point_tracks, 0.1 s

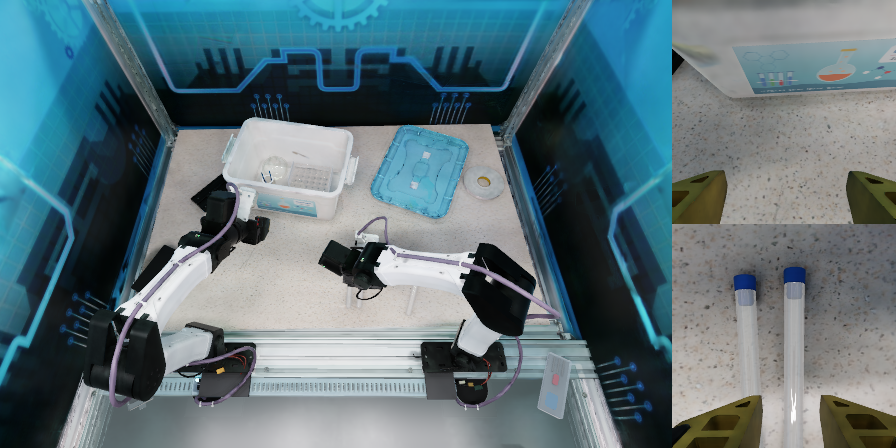R 68 129 961, 5 11 99, 99 10 -6, 26. L -221 -9 960, 17 -24 96, 97 20 -12, 58. Camera 959, 0 -50 -87
0: (363.2, 274.5, 0.842)
1: (353.1, 272.3, 0.963)
2: (370.8, 274.2, 0.960)
10: (230.9, 232.4, 0.845)
11: (265.3, 223.4, 0.955)
12: (237.1, 217.4, 0.964)

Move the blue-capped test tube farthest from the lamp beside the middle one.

0: (361.4, 272.9, 0.868)
1: (349.5, 276.1, 0.986)
2: (366.5, 278.0, 0.985)
